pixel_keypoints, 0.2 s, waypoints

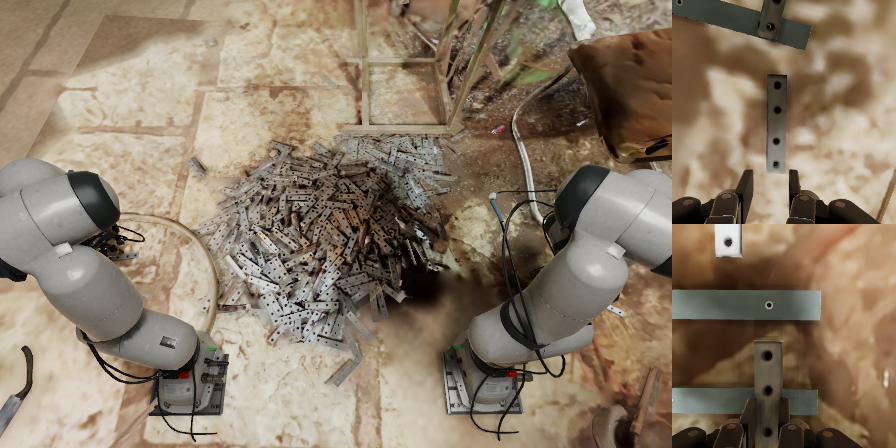R 695 193 1206, 0 44 90, -50 78 -38, 20. L -698 75 1236, 1 44 90, -14 -89 44, 30. Camera 1214, -1 -44 -90

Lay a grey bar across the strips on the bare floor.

R743575501722589497720597504 L265513508286528506285545509
